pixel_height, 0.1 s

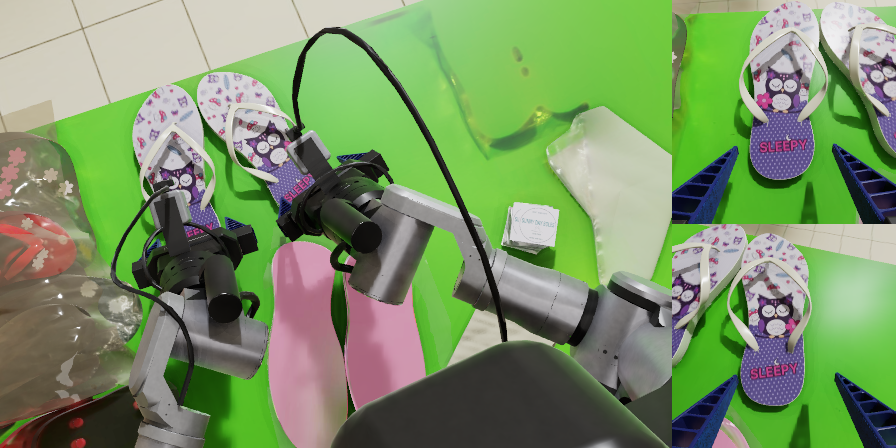R -32 1116 326, -39 76 52, 79 -1 61, 97. L -196 1116 251, -20 76 62, 95 -1 32, 96. Camera 1171, 0 97 23, 100 0 0

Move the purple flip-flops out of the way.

R312181051500500500499 L193233052500500500499
